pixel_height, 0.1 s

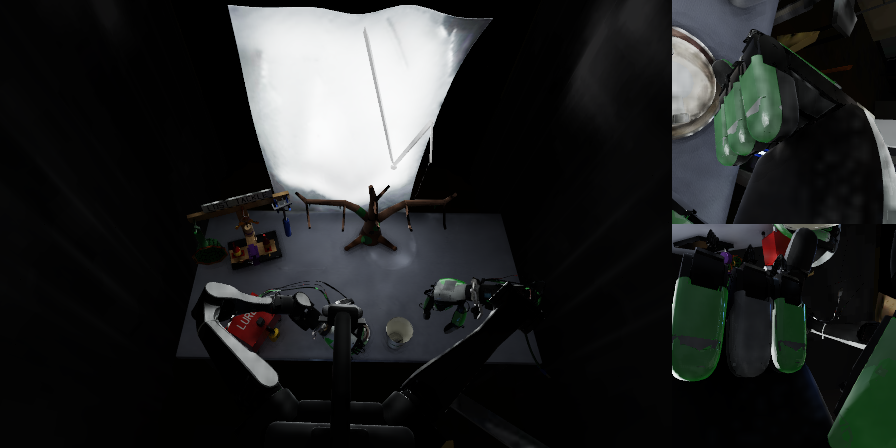R 304 1134 400, -53 48 -70, 76 -8 -64, 51, tips 37 111 70, 42 35 76, 23 75 5, 37 73 -8, 46 76 -27. L 65 1268 416, 38 87 31, 61 2 -79, 65, tips 17 -118 84, 20 -26 87, 17 -74 18, 35 -74 8, 51 -73 -3. Camera 1291, 0 83 56, 100 0 0

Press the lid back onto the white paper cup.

R437322157500500500506t500500500i500501500 L357328048501501499454t504517498i502484497m500500500
